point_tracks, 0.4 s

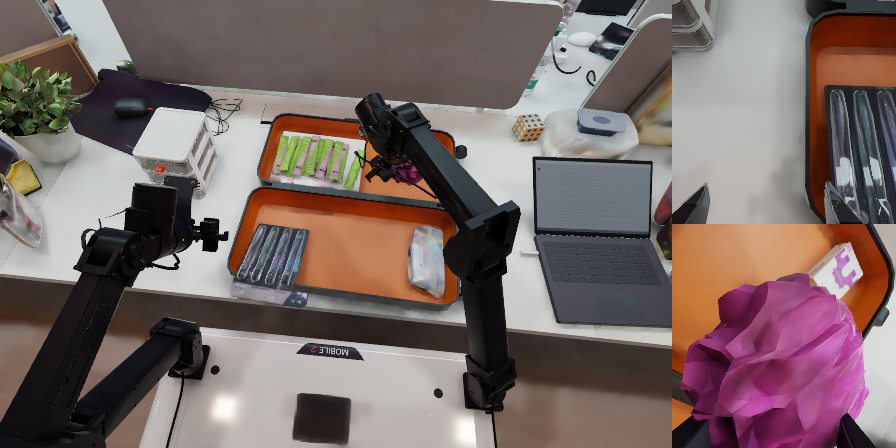R 158 -152 881, 33 1 94, 74 -62 -25, 60. L -275 8 751, 5 -13 99, 99 10 -4, 53. Camera 842, 2 -52 -85
0: (394.1, 148.6, 0.767)
1: (390.4, 170.2, 0.891)
2: (417.1, 147.5, 0.871)
10: (168.7, 238.4, 0.633)
11: (216.4, 229.9, 0.750)
12: (180.5, 226.4, 0.753)

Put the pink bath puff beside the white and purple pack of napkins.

0: (411.0, 150.2, 0.831)
1: (416.8, 165.0, 0.946)
2: (431.1, 157.1, 0.931)
10: (168.6, 238.3, 0.633)
11: (216.6, 229.8, 0.750)
12: (180.0, 226.2, 0.753)
